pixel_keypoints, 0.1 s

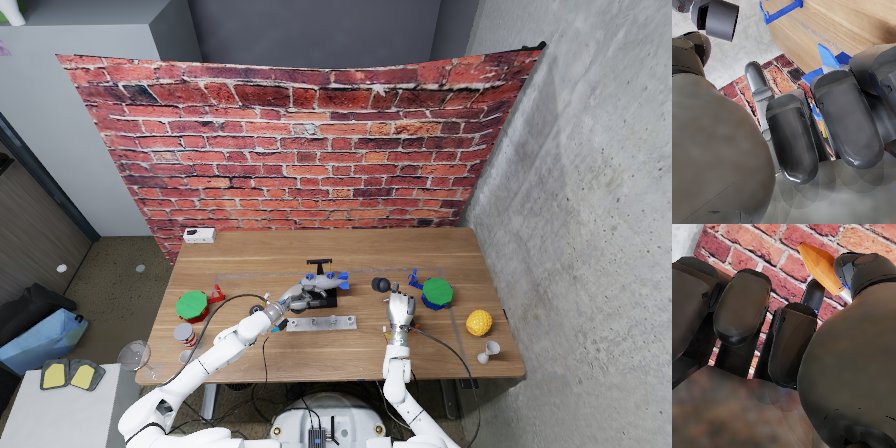R 220 253 1265, 28 -15 95, -34 91 24, 13, tips -60 -152 226, -59 -173 226, -30 -140 134, -6 -137 140, 10 -146 127. L -43 266 1203, 97 25 6, 3 -33 94, 31, tips -59 150 218, -58 191 219, -28 154 120, -7 157 116, 12 162 110. Camera 1339, -1 -65 -76

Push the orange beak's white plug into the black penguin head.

R543626489544603494542610491t500501500i500499500m500500500l500500500 L454602499487608504486621496i500500500m500500500
